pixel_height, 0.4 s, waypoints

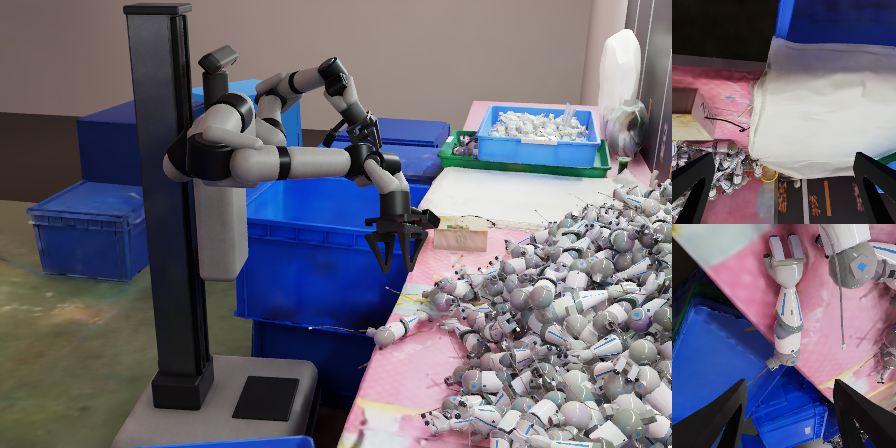R 112 533 1234, 3 90 -43, 70 -33 -64, 55. L 106 474 1864, 56 83 -5, 10 -1 99, 89. Camera 651, 0 34 94, 100 0 0

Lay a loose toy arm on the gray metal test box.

R398321029501500500501
